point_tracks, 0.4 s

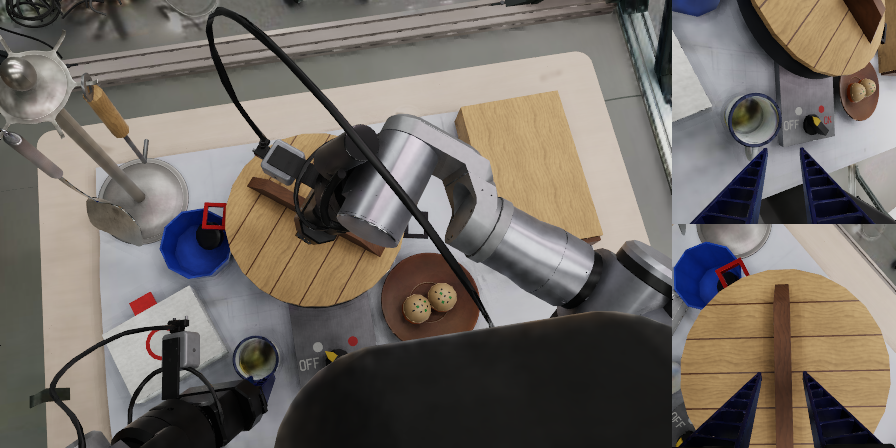R -34 -25 856, -38 5 92, 48 -84 24, 44. L -104 209 808, 40 -22 89, 86 -24 -45, 34. Camera 967, 0 -27 -96
0: (345.7, 199.5, 0.745)
1: (301.2, 225.5, 0.848)
2: (323.2, 188.3, 0.864)
10: (206.1, 425.0, 0.702)
11: (275.3, 376.6, 0.796)
12: (243.1, 381.4, 0.820)

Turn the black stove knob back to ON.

0: (339.4, 174.1, 0.709)
1: (286.8, 200.0, 0.808)
2: (310.3, 160.3, 0.823)
10: (236.3, 399.2, 0.702)
11: (298.7, 360.4, 0.803)
12: (266.5, 372.3, 0.823)
